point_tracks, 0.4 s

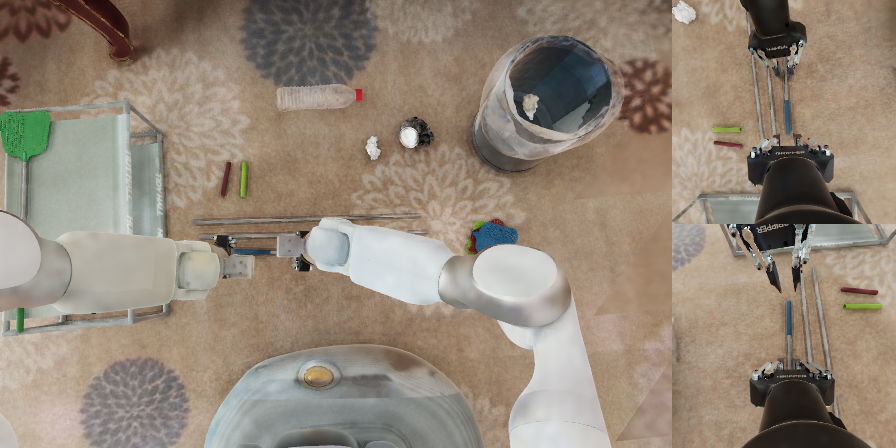R -111 75 1045, -36 13 92, 1 -99 14, 19. L -241 67 988, 1 -3 100, -5 100 4, 26. Camera 1063, 1 -14 -99
0: (306.2, 250.5, 0.935)
1: (291.8, 261.5, 1.043)
2: (292.2, 245.9, 1.048)
10: (220.0, 257.8, 0.868)
11: (234.3, 261.6, 0.989)
12: (235.0, 242.3, 0.987)

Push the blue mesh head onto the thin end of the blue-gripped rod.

0: (337.3, 246.4, 0.888)
1: (318.9, 266.2, 0.994)
2: (321.3, 233.3, 1.006)
10: (257.3, 253.6, 0.878)
11: (271.5, 260.0, 0.996)
12: (272.1, 243.4, 0.998)
